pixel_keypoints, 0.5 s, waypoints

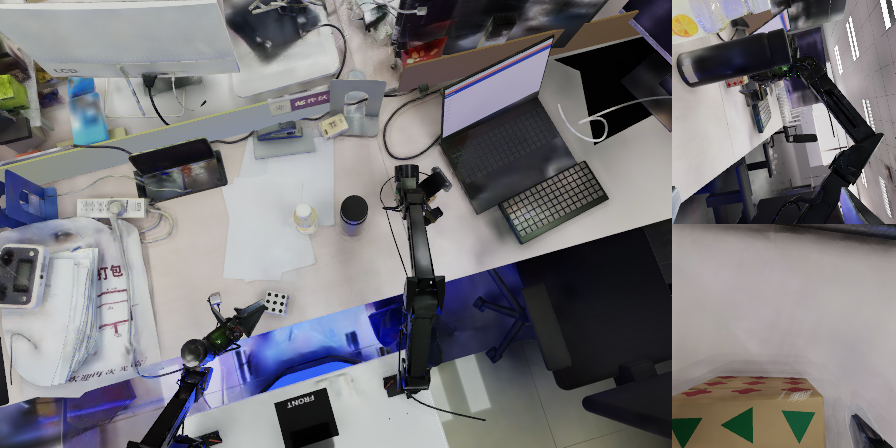R 254 -78 1455, 41 -9 91, 55 82 -17, 87. L -186 204 1239, 76 -62 16, 19 -2 -98, 87. Camera 1444, 0 -20 -98

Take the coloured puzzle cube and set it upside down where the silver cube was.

R575461466574435470598484467 L387670500426627497425618503
